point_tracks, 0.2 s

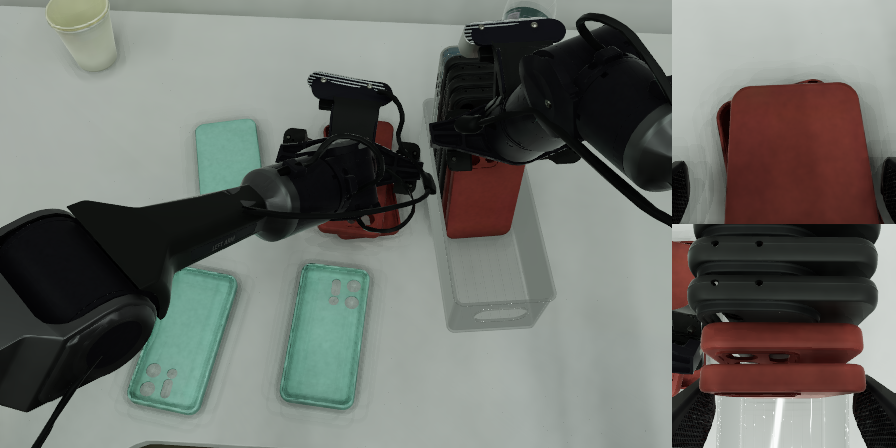R 155 -74 679, -3 11 99, 100 -6 3, 72. L 20 -81 813, 8 -19 98, 99 13 -6, 99. Camera 691, 0 -50 -86
0: (533.4, 115.6, 0.560)
1: (448.3, 150.6, 0.678)
2: (542.0, 144.9, 0.681)
10: (346.7, 165.5, 0.695)
11: (404.2, 160.9, 0.809)
12: (303.0, 148.1, 0.816)

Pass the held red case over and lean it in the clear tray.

0: (533.1, 113.2, 0.562)
1: (452.7, 148.9, 0.679)
2: (535.2, 144.3, 0.683)
10: (346.4, 162.8, 0.699)
11: (405.7, 155.9, 0.812)
12: (304.0, 145.3, 0.820)
